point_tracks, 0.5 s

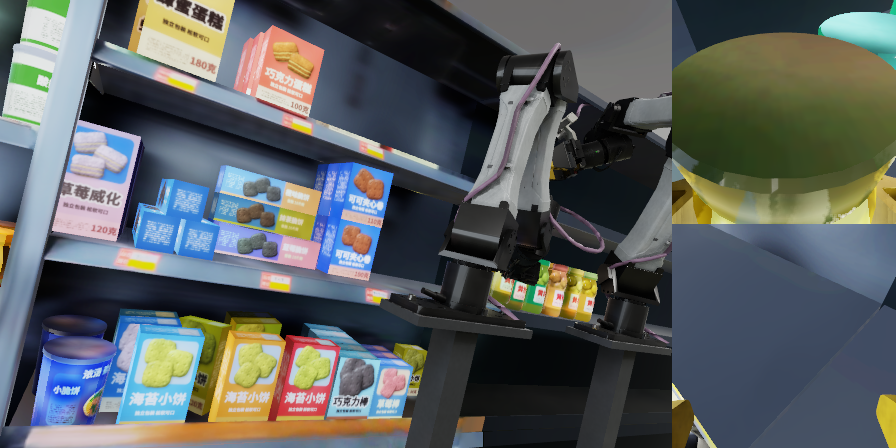R 473 -131 961, -94 23 25, 28 9 96, 94. L 373 106 919, 7 36 93, 96 24 -17, 62. Camera 91, 23 -97 1
0: (592.7, 154.6, 0.931)
1: (541.8, 162.6, 0.906)
2: (532.3, 173.4, 1.015)
10: (520.4, 255.6, 0.807)
11: (520.5, 276.1, 0.912)
12: (483.2, 266.5, 0.925)

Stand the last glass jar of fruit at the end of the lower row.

0: (592.8, 154.6, 0.930)
1: (541.8, 162.6, 0.906)
2: (532.3, 173.3, 1.015)
10: (516.0, 253.7, 0.820)
11: (510.3, 270.2, 0.930)
12: (481.6, 263.2, 0.938)
